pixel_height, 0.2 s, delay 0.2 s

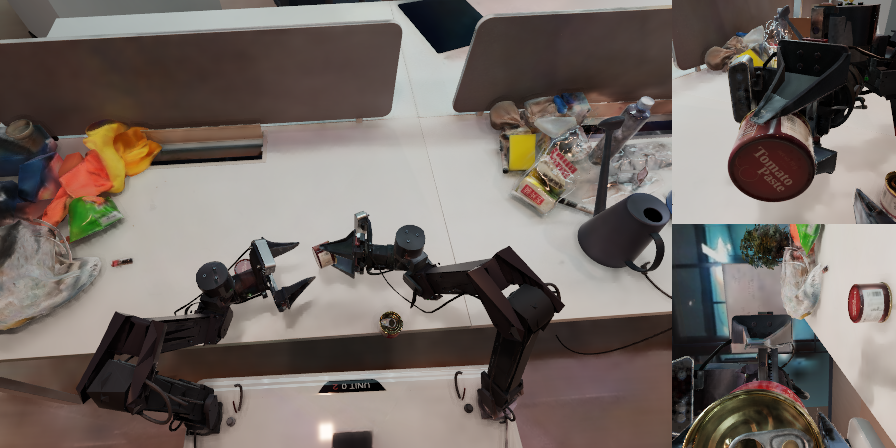R -33 759 386, -100 3 9, 3 100 -3, 52. L -86 754 364, 91 2 42, 42 -2 -91, 87. Camera 911, -1 85 52, 100 2 0

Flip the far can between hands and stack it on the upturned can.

R326253159501500502485 L302262159501501500501
